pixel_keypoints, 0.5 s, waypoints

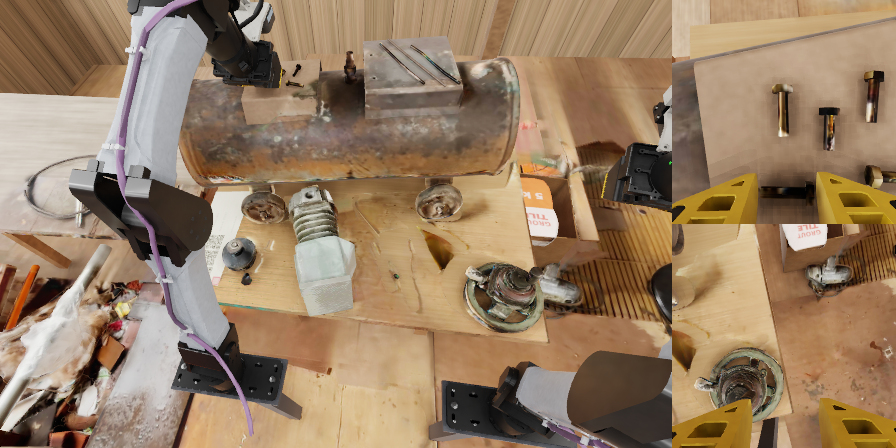R 404 -41 469, 22 15 96, 94 24 -25, 29. L -131 -260 622, 18 -3 98, 97 14 -18, 25. Camera 694, -7 -55 -83

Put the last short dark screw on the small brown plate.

R860415500776450499814460501 L396238500442287498414285501
